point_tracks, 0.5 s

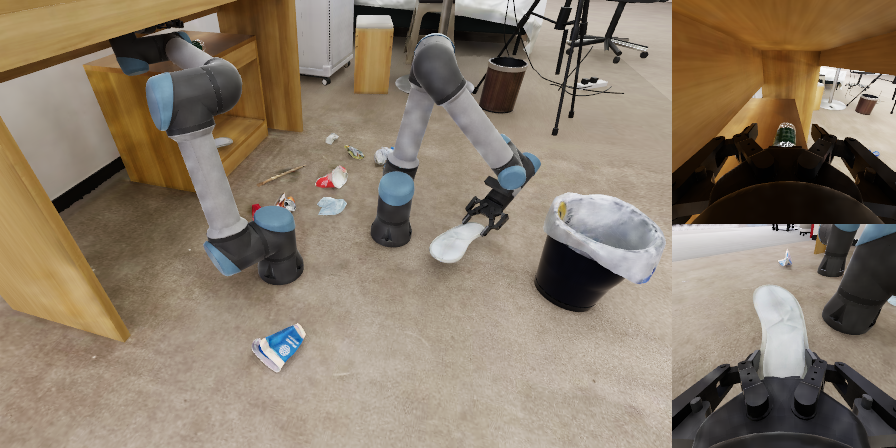R 474 10 1252, -64 77 4, -58 -52 63, 66. L -576 -695 1267, 27 -40 88, 96 17 -21, 85. Camera 885, 0 -78 -63
0: (497.3, 200.1, 1.247)
1: (484.8, 233.7, 1.225)
2: (464.3, 220.7, 1.279)
10: (145.0, 20.8, 1.162)
11: (183.2, 24.7, 1.256)
12: (157.2, 23.1, 1.278)

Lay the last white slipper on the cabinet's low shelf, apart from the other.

0: (491.5, 169.1, 1.301)
1: (479.8, 201.6, 1.308)
2: (468.0, 195.6, 1.319)
10: (145.0, 20.8, 1.162)
11: (183.3, 24.7, 1.256)
12: (157.2, 23.1, 1.278)
